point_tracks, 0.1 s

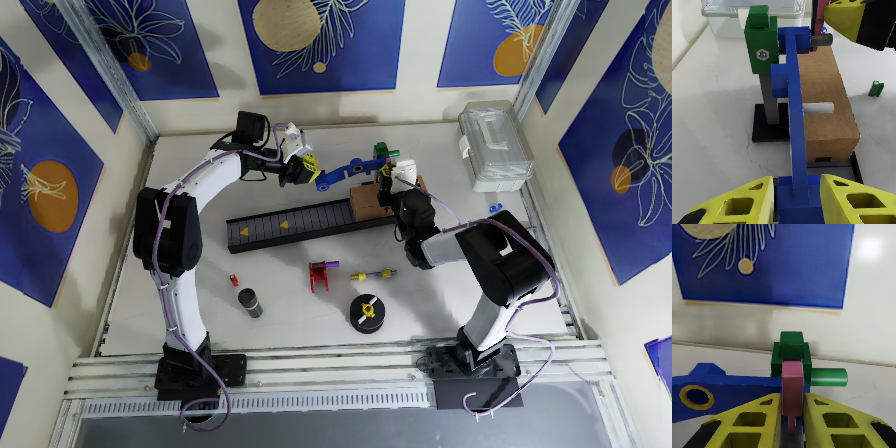R 131 -136 960, -20 -82 54, 98 -19 8, 9. L -51 -140 976, 89 8 46, 20 83 -52, 21. Camera 941, -3 -53 -85
0: (404.1, 207.5, 0.895)
1: (383.7, 169.6, 0.959)
2: (395.3, 167.4, 0.961)
10: (269.0, 160.6, 0.921)
11: (316.9, 174.2, 0.965)
12: (314.1, 161.6, 0.987)

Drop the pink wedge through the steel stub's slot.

0: (403.0, 209.5, 0.905)
1: (385.2, 171.5, 0.969)
2: (393.0, 170.1, 0.970)
10: (269.0, 160.7, 0.921)
11: (316.9, 174.2, 0.965)
12: (314.1, 161.8, 0.986)
